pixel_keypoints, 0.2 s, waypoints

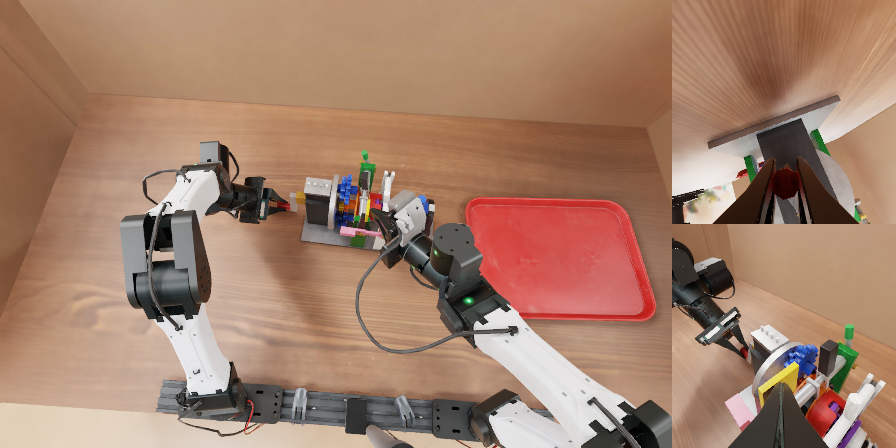R 73 -18 708, -62 -58 53, 77 -58 26, 0. L -127 -43 899, 71 13 69, 12 -99 5, 15. Camera 868, 2 -40 -92

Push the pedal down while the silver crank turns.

R581543509530488510538480510 L401460500447464500446482500
